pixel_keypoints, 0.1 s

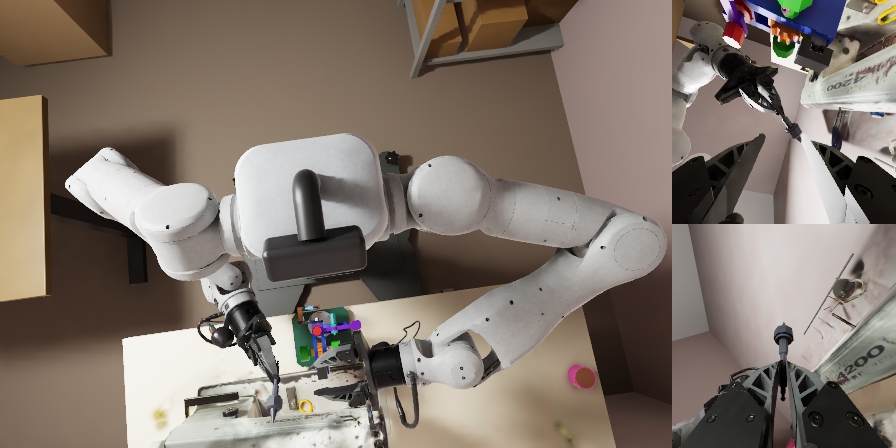R -117 297 744, 53 65 -55, -25 73 63, 7. L -36 285 714, -96 22 15, 23 97 12, 52. Camera 1047, 0 -16 -99

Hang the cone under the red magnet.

R416655498441726500440734494 L541707509486756512472713479
